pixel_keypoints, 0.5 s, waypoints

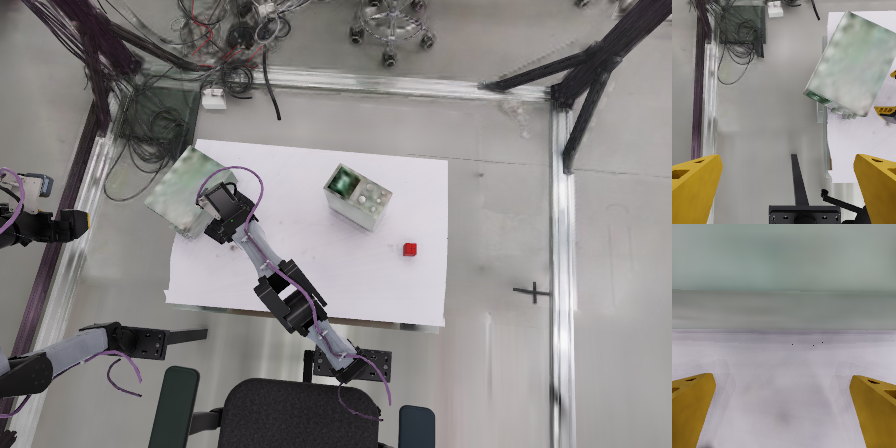R -319 -24 1079, -46 -8 88, 54 -82 20, 93. L -596 -18 805, 4 -24 97, 100 9 -1, 93. Camera 1075, 0 -24 -97

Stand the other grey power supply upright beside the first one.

R419479361395503378420448377 L217486683278450619250466668
